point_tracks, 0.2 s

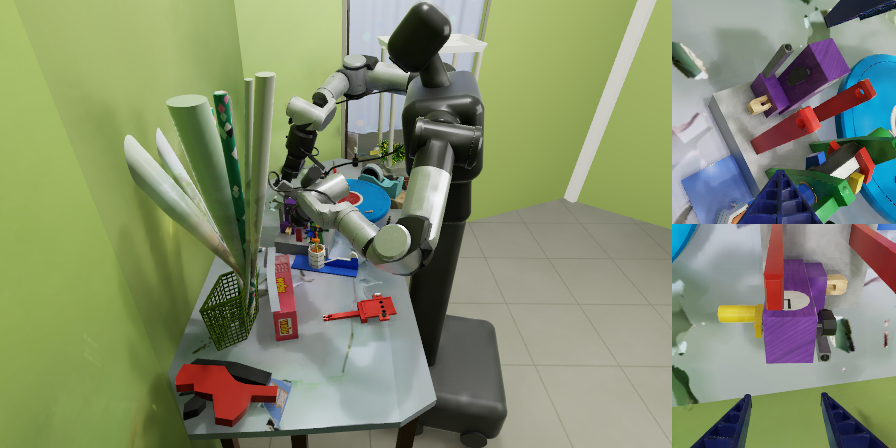R -172 -117 1371, -25 77 59, -19 55 -81, 47. L -111 -25 1268, -31 14 94, 59 -74 31, 0. Camera 886, 0 -82 -57
0: (292.4, 159.4, 1.300)
1: (288.6, 185.1, 1.398)
2: (282.9, 194.6, 1.344)
10: (310.4, 209.5, 1.155)
11: (302.8, 213.9, 1.271)
12: (298.9, 218.5, 1.264)

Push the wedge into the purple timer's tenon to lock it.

0: (288.3, 154.7, 1.300)
1: (284.3, 181.2, 1.395)
2: (278.9, 189.5, 1.346)
